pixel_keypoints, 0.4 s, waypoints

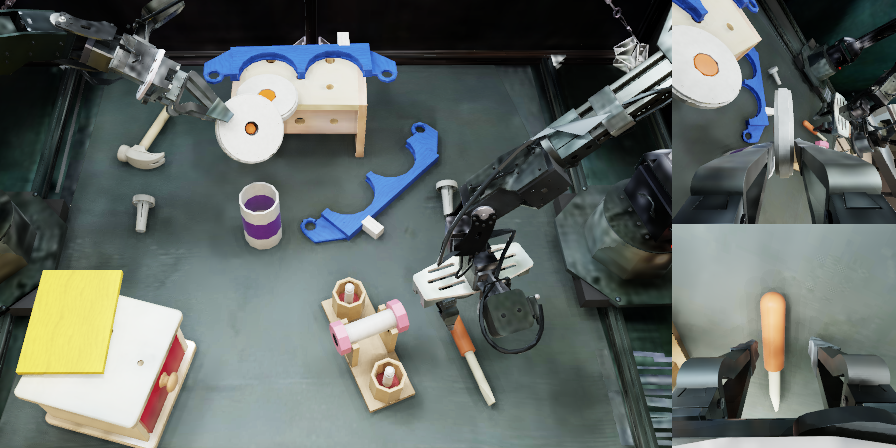R 179 129 901, 8 73 68, 95 -27 18, 41. L -151 -145 872, 86 35 37, 37 7 -93, 16. Camera 857, 2 -55 -84

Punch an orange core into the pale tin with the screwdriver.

R629559507601658505644638507 L306359569391396537391405520
